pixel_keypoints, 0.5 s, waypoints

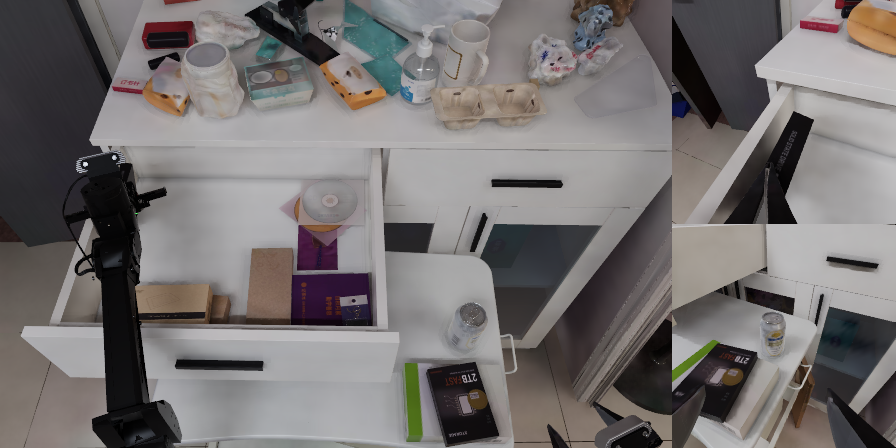R 383 313 843, -37 -57 73, 92 -31 22, 88. L -411 -68 985, -37 -48 79, 92 -29 26, 0. Camera 1076, 0 -59 -81

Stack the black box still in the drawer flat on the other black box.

R797880500710813500765773500 L252495487270439489259441492
